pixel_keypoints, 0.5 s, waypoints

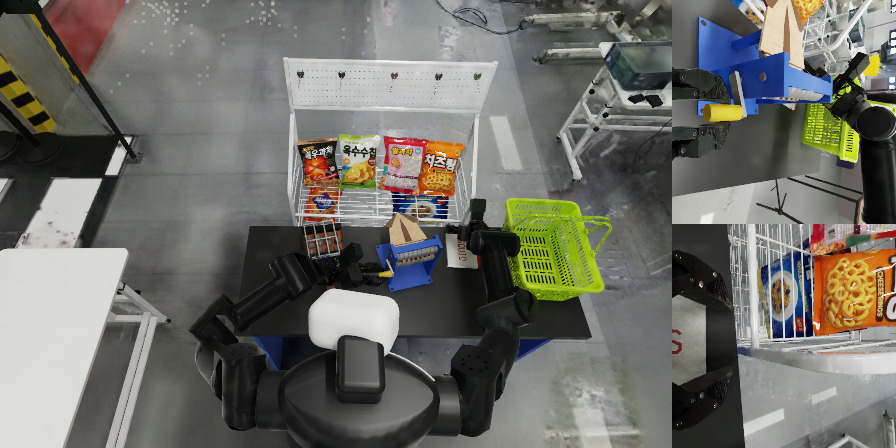R 487 12 1519, 6 -14 99, 100 7 -5, 70. L 159 167 1272, 83 10 54, 24 82 -52, 20. Camera 1322, -1 -53 -85

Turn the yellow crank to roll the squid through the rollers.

R632512500611504500637506500 L516550495546557500544549491
